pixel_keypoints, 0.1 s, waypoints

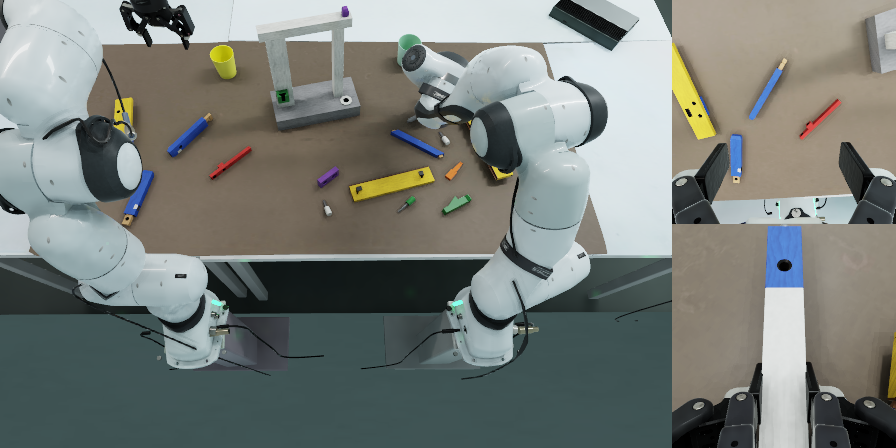R 375 -413 1279, 53 1 85, 54 77 -34, 29. L -406 -432 951, -2 42 91, 100 9 -2, 88. Camera 1034, 0 -40 -92

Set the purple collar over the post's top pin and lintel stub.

R606277462614294462619299469
